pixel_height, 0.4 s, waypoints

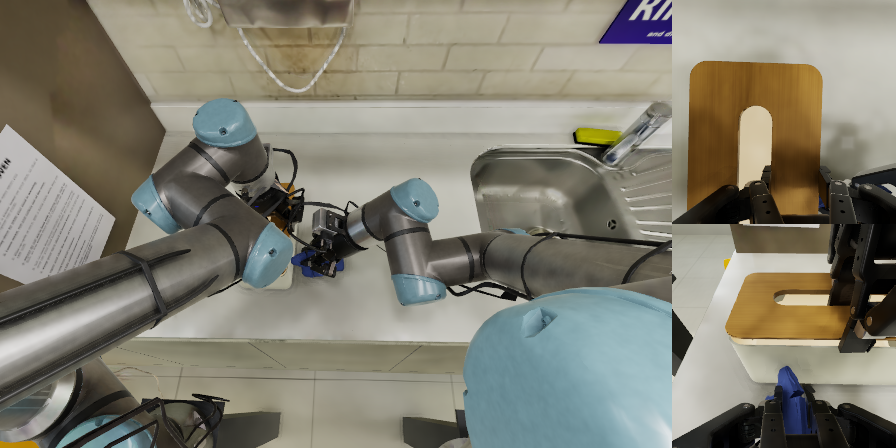R -76 700 290, -64 77 1, 2 1 100, 23. L -132 650 340, 10 100 0, 100 -10 0, 47. Camera 755, -2 88 47, 100 2 0

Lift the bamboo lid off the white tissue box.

R307256056501498500477 L279222126500500495460
